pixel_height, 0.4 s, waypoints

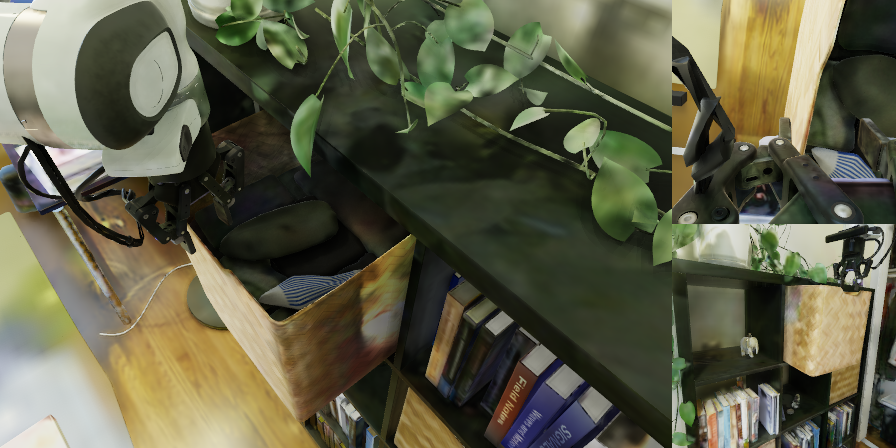R -159 462 396, 4 100 1, 68 -3 73, 53. Camera 906, 0 75 66, 100 0 0

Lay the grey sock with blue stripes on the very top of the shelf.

R251197482491453489512
